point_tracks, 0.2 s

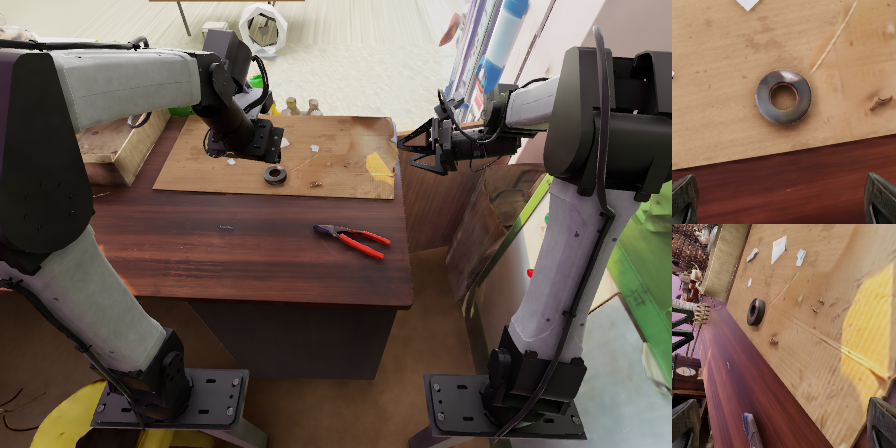R 152 -148 685, -89 3 45, 45 23 87, 82. L -155 -135 646, 10 20 98, 98 16 -13, 83. Camera 543, -1 -62 -79
0: (472.2, 144.4, 0.631)
1: (402.9, 141.5, 0.641)
2: (415.5, 162.2, 0.730)
10: (231.1, 124.5, 0.529)
11: (281.4, 158.3, 0.639)
12: (231.6, 151.2, 0.653)

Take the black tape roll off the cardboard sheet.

0: (472.2, 144.6, 0.631)
1: (402.9, 141.6, 0.641)
2: (415.5, 162.4, 0.730)
10: (238.9, 133.0, 0.561)
11: (286.0, 163.7, 0.671)
12: (238.0, 156.7, 0.685)
